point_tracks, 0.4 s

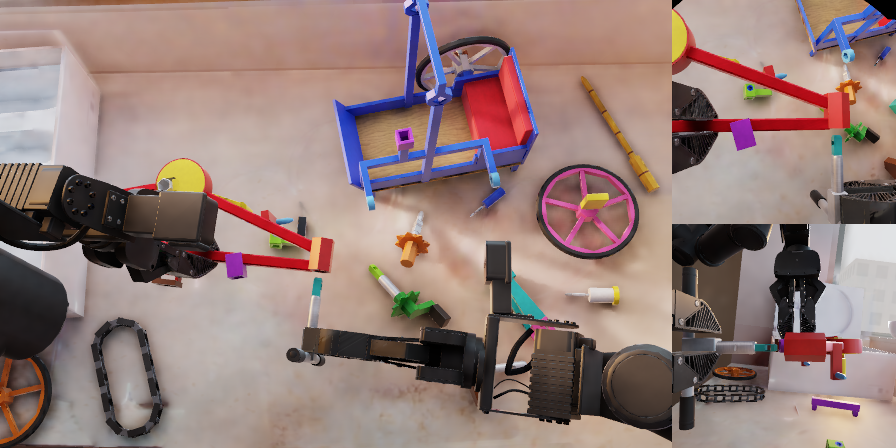R -20 125 776, -98 -9 17, 15 22 96, 18. L -148 35 813, 41 24 88, -12 97 -21, 12. Camera 909, -6 -33 -94
0: (429.8, 355.4, 0.755)
1: (314.1, 340.1, 0.758)
2: (320.3, 342.3, 0.794)
10: (133.7, 230.7, 0.707)
11: (201.3, 269.4, 0.810)
12: (205.9, 241.2, 0.816)

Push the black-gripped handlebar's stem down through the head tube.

0: (431.2, 343.9, 0.757)
1: (317.2, 329.3, 0.768)
2: (320.4, 330.8, 0.787)
10: (133.7, 230.9, 0.707)
11: (202.1, 264.2, 0.811)
12: (205.0, 246.7, 0.815)
